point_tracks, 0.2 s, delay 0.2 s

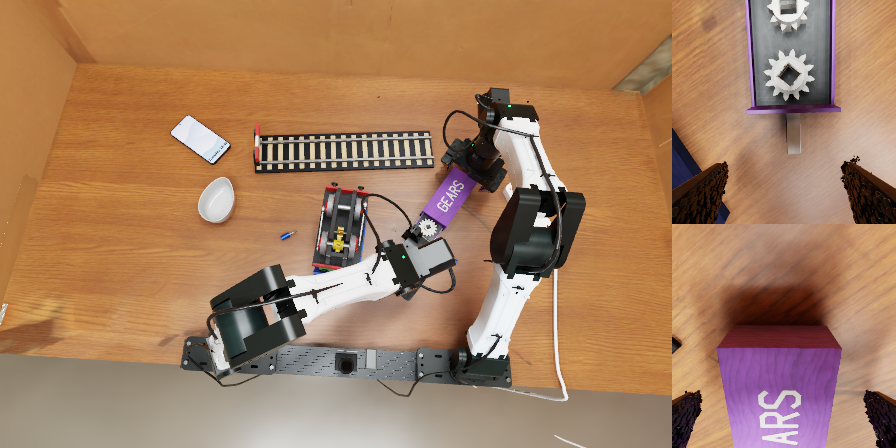R 316 -115 923, -1 31 95, 81 56 -18, 88. L 133 104 846, 13 8 99, 78 60 -16, 62. Camera 901, 1 -31 -95
0: (484.2, 152.6, 0.809)
1: (446.4, 165.0, 0.932)
2: (484.9, 189.0, 0.913)
10: (396.9, 272.7, 0.728)
11: (410.4, 281.8, 0.840)
12: (380.8, 259.0, 0.853)

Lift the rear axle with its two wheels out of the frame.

0: (485.5, 149.8, 0.799)
1: (447.2, 161.3, 0.923)
2: (486.2, 185.9, 0.905)
10: (398.3, 259.0, 0.655)
11: (418.8, 272.5, 0.761)
12: (389.2, 243.3, 0.780)
